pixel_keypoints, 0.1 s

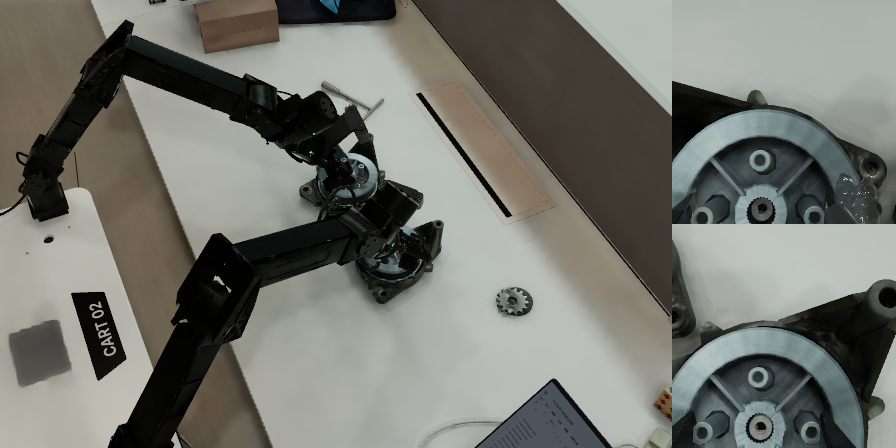R 96 33 1385, 28 5 96, 89 36 -27, 63. L 22 -102 1478, 61 32 73, 31 75 -59, 63. Camera 1182, 0 -62 -79

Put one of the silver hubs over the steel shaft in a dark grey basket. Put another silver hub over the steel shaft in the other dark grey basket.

R539525500543521496565535504 L471382502515432510508408494
